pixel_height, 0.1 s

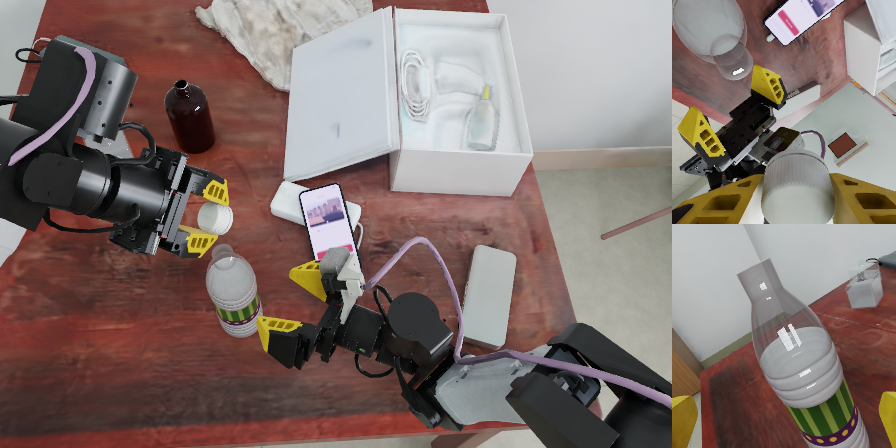R -45 662 281, -92 3 39, 37 38 85, 94. L -114 501 305, 58 78 25, 30 -48 82, 32. Camera 830, 3 86 51, 100 -4 0

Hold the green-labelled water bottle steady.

R279321127522517470501 L171267298490481539488
